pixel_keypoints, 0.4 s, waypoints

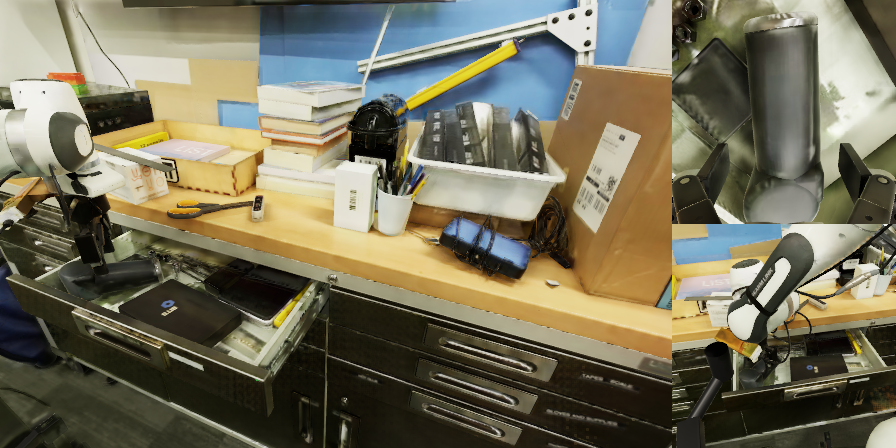R -477 78 685, -4 88 48, 39 45 -80, 80. Camera 329, 3 -88 -47

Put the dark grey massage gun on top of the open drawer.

R260510532281565525274603535
